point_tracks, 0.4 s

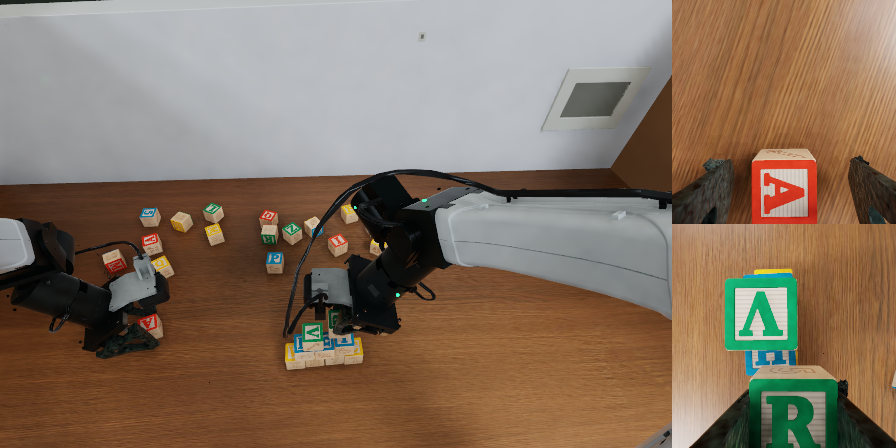R 6 142 525, -51 62 60, -5 -72 70, 29. L -314 174 601, 44 51 74, 41 62 -67, 66. Camera 569, 1 -72 -70
0: (388.8, 277.3, 0.453)
1: (341.2, 336.0, 0.508)
2: (339.2, 305.7, 0.542)
10: (81.0, 302.9, 0.512)
11: (151.4, 349.3, 0.572)
12: (148.4, 307.7, 0.629)

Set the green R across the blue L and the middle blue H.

0: (386.1, 280.2, 0.453)
1: (339.0, 335.8, 0.511)
2: (337.4, 311.8, 0.538)
10: (81.0, 303.0, 0.512)
11: (151.4, 349.5, 0.572)
12: (148.4, 307.7, 0.630)
